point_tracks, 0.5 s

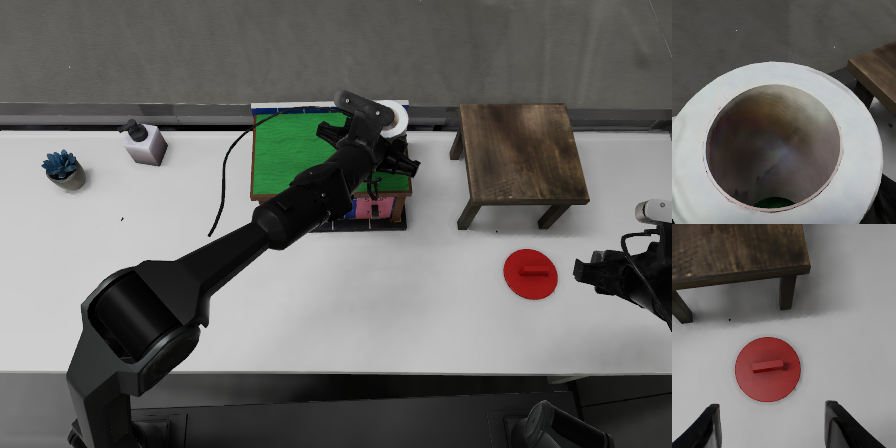R 359 48 601, 9 -21 97, 99 13 -6, 44. L 75 -147 754, 40 -49 77, 88 43 -19, 56. Camera 849, 0 -42 -91
0: (677.2, 295.6, 0.484)
1: (593.5, 258.4, 0.603)
2: (645.9, 265.4, 0.599)
10: (354.7, 160.2, 0.661)
11: (404.8, 140.6, 0.747)
12: (361.6, 122.0, 0.761)

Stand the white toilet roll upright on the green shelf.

0: (677.2, 295.5, 0.484)
1: (593.4, 258.5, 0.603)
2: (646.0, 265.5, 0.599)
10: (355.4, 167.3, 0.676)
11: (392.8, 143.3, 0.766)
12: (373.4, 134.7, 0.773)
